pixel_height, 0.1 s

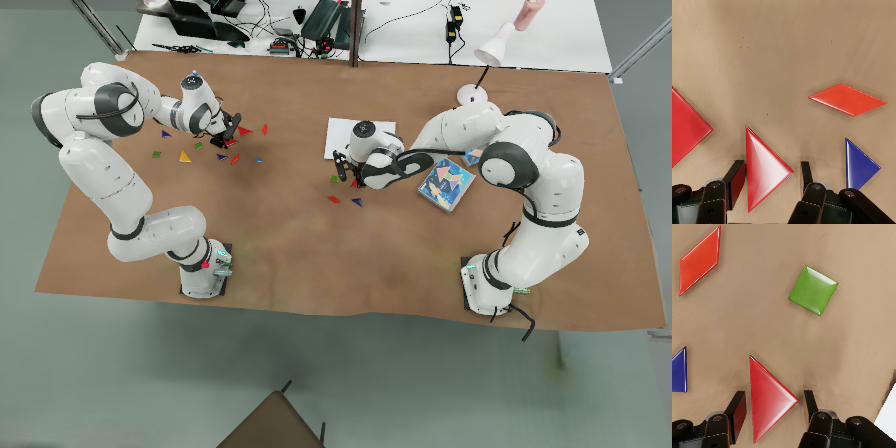R 87 1158 564, 0 100 -1, -24 1 97, 51. L -476 1159 749, 0 100 0, -35 0 -94, 51. Camera 1172, 0 95 31, 100 0 0

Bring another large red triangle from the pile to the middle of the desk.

R358180013500500500501 L228142013500500500500
